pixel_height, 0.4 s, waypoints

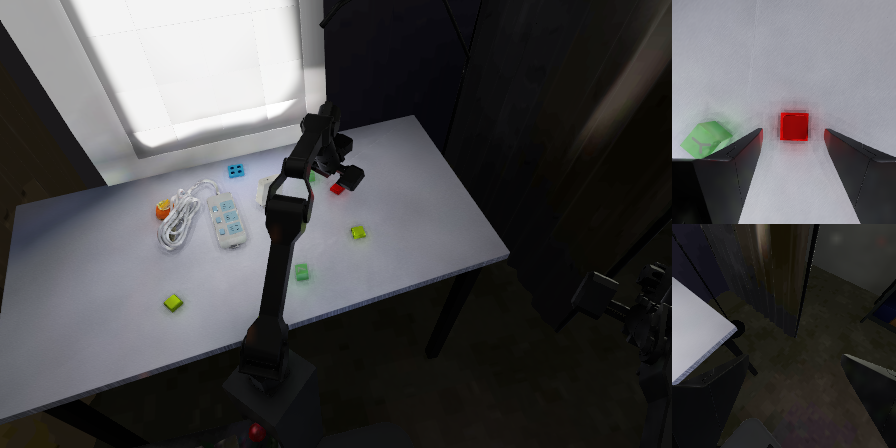R 475 589 306, 43 65 62, 82 -1 -57, 86. L -2 819 823, 19 95 25, 79 0 -62, 56. Camera 864, 0 78 63, 100 0 0

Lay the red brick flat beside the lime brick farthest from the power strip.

R636308274500500500500 L336185019500501500499
